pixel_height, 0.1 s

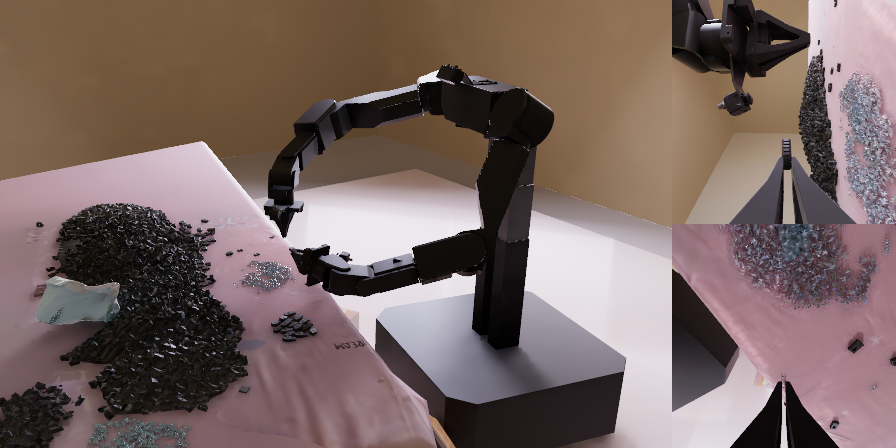R -146 717 1885, -1 100 1, -98 -1 21, 2. L -105 706 1713, -70 -12 71, -11 99 5, 6. Camera 791, 0 34 94, 100 0 0

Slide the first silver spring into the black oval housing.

R281230098498484505498 L295253085500500500494
